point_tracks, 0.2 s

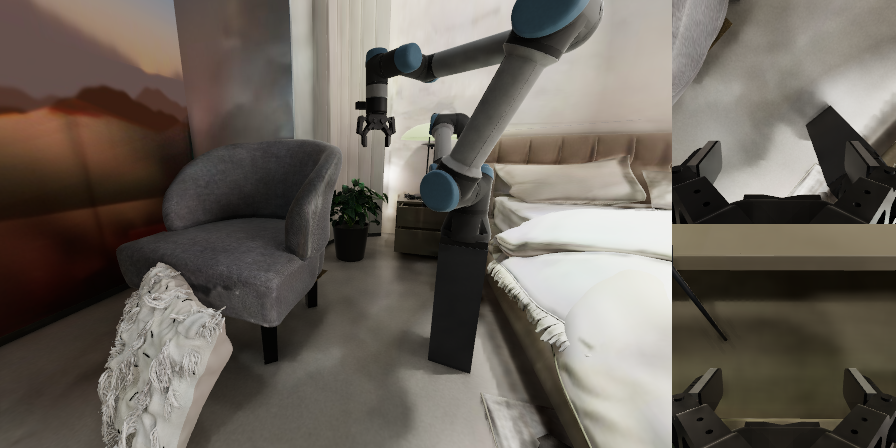R 679 -104 1890, 18 66 73, 95 8 -30, 85. L 145 -284 980, 3 97 24, 93 -11 35, 85. Camera 664, 0 -97 -24
0: (435.2, 196.4, 1.802)
1: (425.8, 208.6, 1.906)
2: (441.7, 209.5, 1.874)
10: (376.5, 109.6, 0.952)
11: (388.8, 145.0, 0.999)
12: (363.3, 145.3, 0.962)

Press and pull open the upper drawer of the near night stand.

0: (435.1, 197.2, 1.786)
1: (425.7, 209.5, 1.889)
2: (441.8, 210.4, 1.857)
